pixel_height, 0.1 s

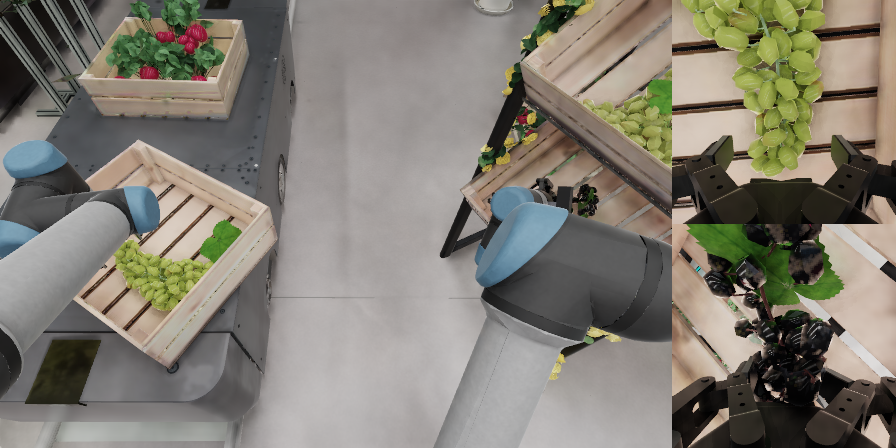R 558 764 582, 70 58 42, -6 63 -78, 47. L -489 707 418, 0 100 0, -59 0 -80, 85. Camera 800, 0 82 57, 100 0 0

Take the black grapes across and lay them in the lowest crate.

R549206032499499500538 L121252089499500500501
